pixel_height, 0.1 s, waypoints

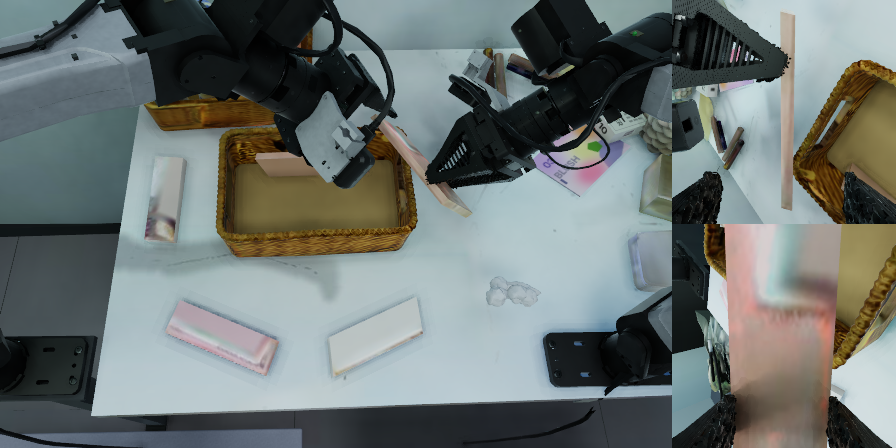R 149 551 313, -71 67 -20, 62 74 27, 47. L 53 495 337, 72 69 5, -61 66 -43, 61. Camera 716, 3 91 41, 100 -3 0

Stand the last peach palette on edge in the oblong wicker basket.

R445177165501499499494 L367132217499499502501
